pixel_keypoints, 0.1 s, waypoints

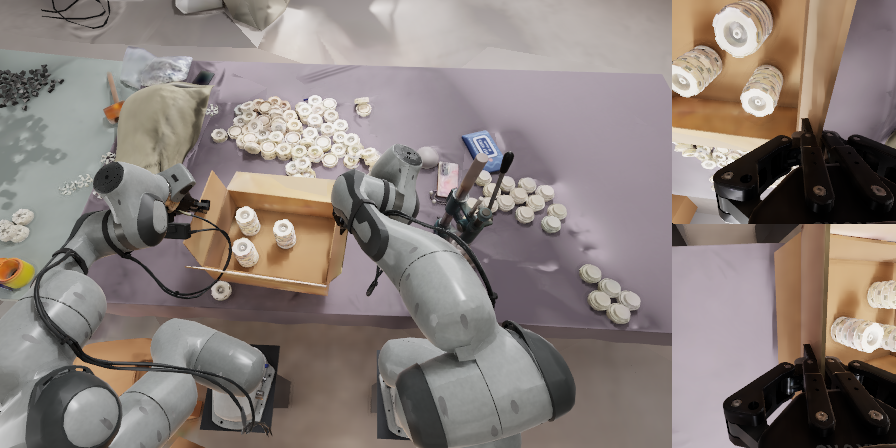R 23 18 1014, -38 48 79, -92 -30 -25, 4. L -383 -41 1030, 18 15 97, -98 -5 19, 4. Camera 1171, 0 -46 -89

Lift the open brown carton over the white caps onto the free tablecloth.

R549480500532512500526509502 L367468499386479499392480500
